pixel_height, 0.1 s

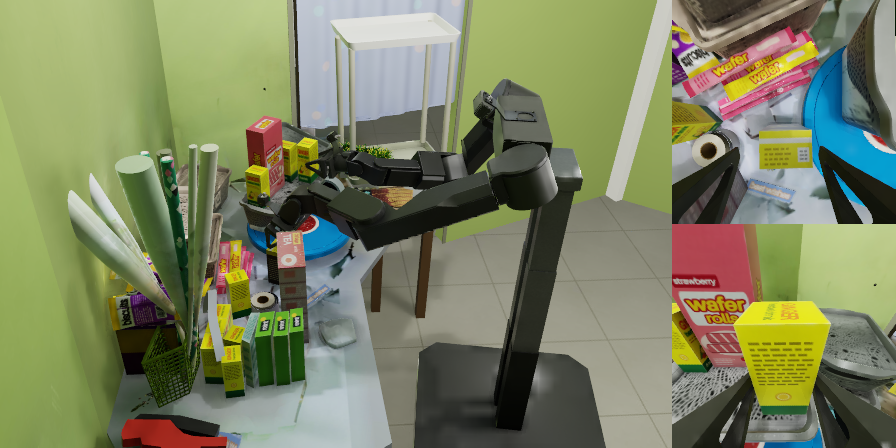R -74 1047 1887, -89 18 42, 42 -1 91, 56. L -173 1137 1593, -43 88 18, 40 1 92, 83. Camera 1254, 0 56 83, 100 0 0

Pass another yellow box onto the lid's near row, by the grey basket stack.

R312161207498499500493 L279240106500500499501
